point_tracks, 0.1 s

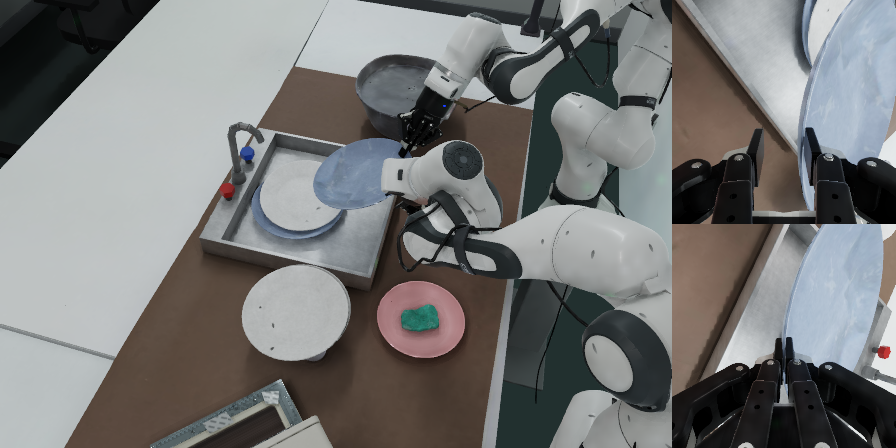R 162 -170 1383, -46 79 41, -82 -20 -54, 4. L 132 -57 1291, -22 14 97, -61 -79 -3, 32. Camera 1192, 0 -63 -77
0: (430.8, 108.2, 1.334)
1: (408.0, 153.6, 1.390)
2: (400.2, 150.8, 1.377)
10: (414.6, 187.7, 1.175)
11: (388.3, 188.9, 1.290)
12: (402.5, 207.7, 1.291)

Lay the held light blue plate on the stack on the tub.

0: (431.4, 108.4, 1.335)
1: (408.0, 153.6, 1.389)
2: (401.6, 151.3, 1.378)
10: (412.6, 184.0, 1.184)
11: (391.1, 190.3, 1.300)
12: (396.6, 197.4, 1.301)
